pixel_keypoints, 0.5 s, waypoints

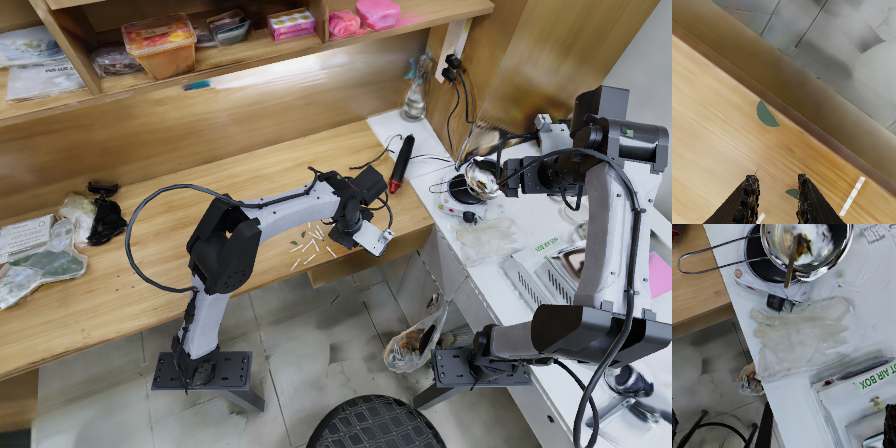R 372 -75 701, 0 10 99, 100 -1 0, 94. L 50 35 909, 19 39 90, -56 79 -23, 20. Camera 857, 0 -54 -84

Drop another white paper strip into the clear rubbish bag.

R728420500 L495493540491535530505519533
